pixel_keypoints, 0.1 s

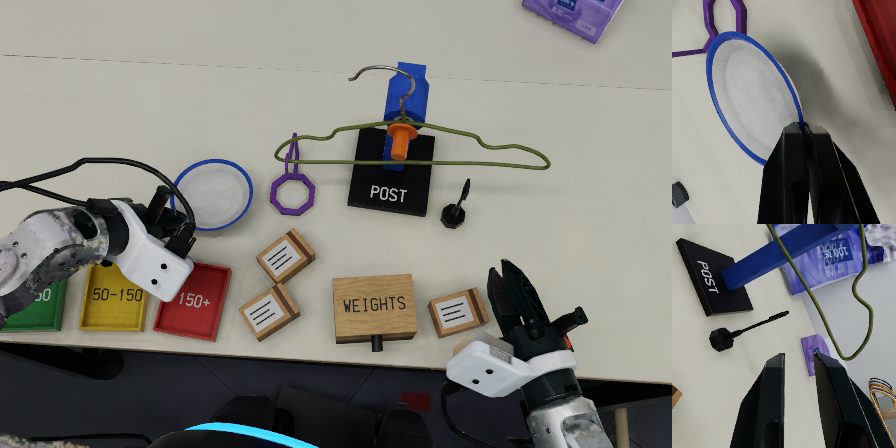R 166 50 603, -23 -85 47, 41 -53 -75, 16. L -182 -4 703, 44 -10 89, -51 79 34, 2. Camera 712, 0 -35 -94

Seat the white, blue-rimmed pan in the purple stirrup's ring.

R713750500653588503678560497 L296502506370504503378488505
